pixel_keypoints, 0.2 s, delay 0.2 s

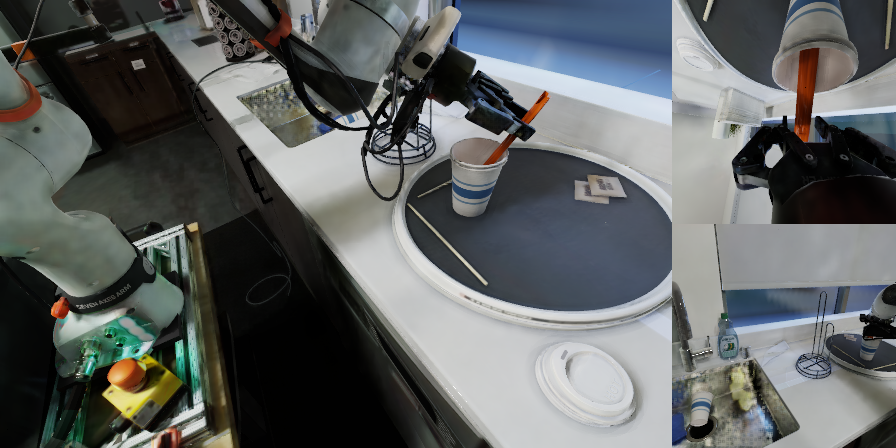R 286 -151 499, 86 50 5, 33 -64 70, 50. Camera 464, -16 -72 -68

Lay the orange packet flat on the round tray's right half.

R621289501687355538685347468
